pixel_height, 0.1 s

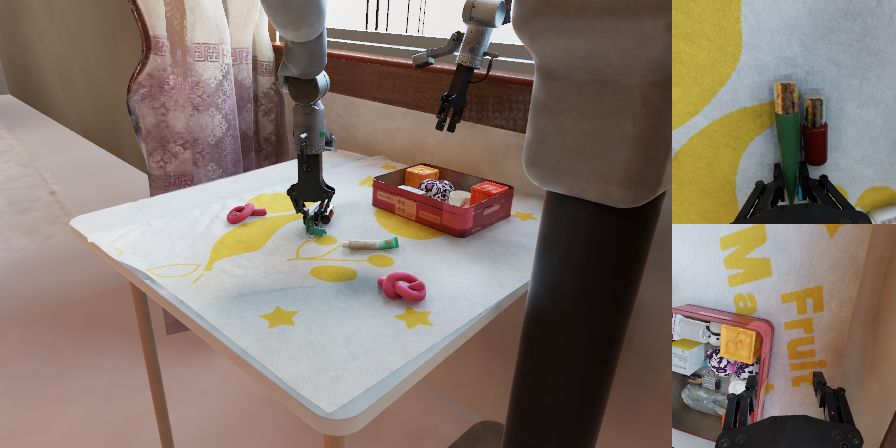R 257 241 1134, -26 96 -9, 59 23 77, 56. L -49 369 876, 0 100 -1, 98 -1 -22, 14. Camera 384, 0 40 92, 100 0 0

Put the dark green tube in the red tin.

R446126142500500500501 L313214026500500500491
